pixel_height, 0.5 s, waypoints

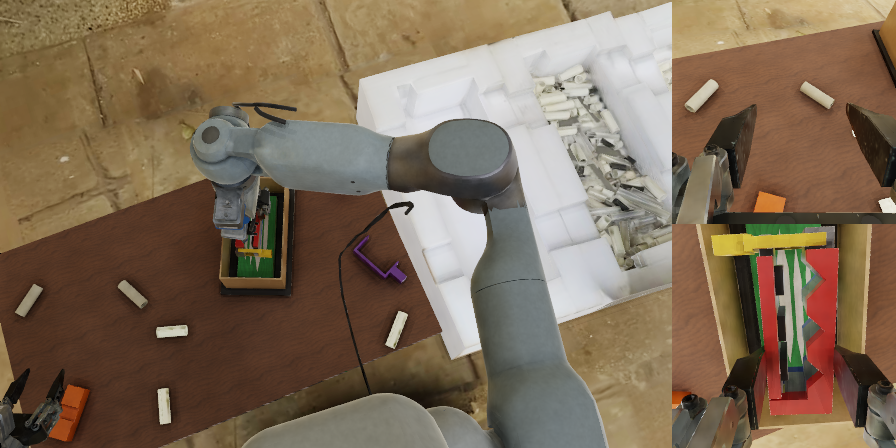R -161 1144 379, -1 100 0, -100 -1 5, 41. L -478 1083 86, 8 49 87, 99 -12 -3, 59. Camera 1447, 0 95 30, 100 0 0

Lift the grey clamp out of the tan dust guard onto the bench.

R208213349491555536459 L091321372533482462498
